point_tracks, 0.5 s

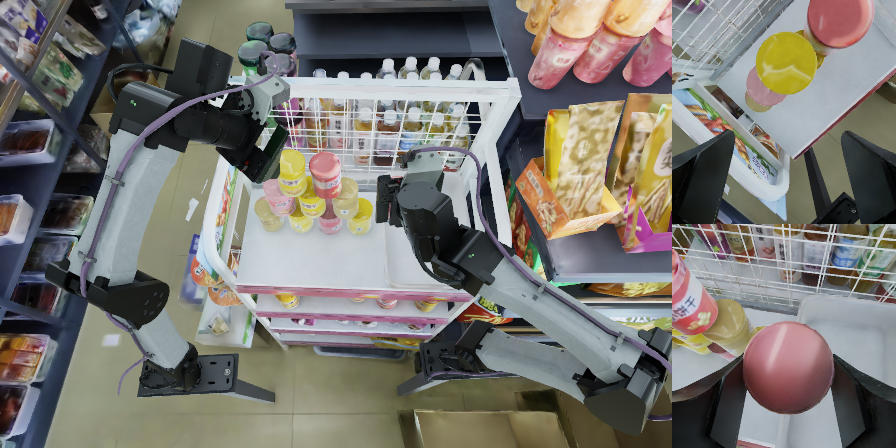R 122 -63 736, -14 -67 73, 99 -12 9, 63. L -139 -124 689, 46 -3 89, 69 65 -33, 86. Camera 896, -1 -46 -89
0: (415.8, 234.1, 0.649)
1: (376.9, 194.7, 0.733)
2: (418.1, 190.0, 0.740)
10: (211.1, 147.2, 0.582)
11: (278.7, 174.1, 0.671)
12: (243.1, 140.4, 0.706)

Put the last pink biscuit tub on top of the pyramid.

0: (402.5, 234.1, 0.597)
1: (358.0, 193.6, 0.676)
2: (395.7, 183.7, 0.685)
10: (187.2, 157.4, 0.574)
11: (256.9, 177.3, 0.671)
12: (214.7, 148.0, 0.699)
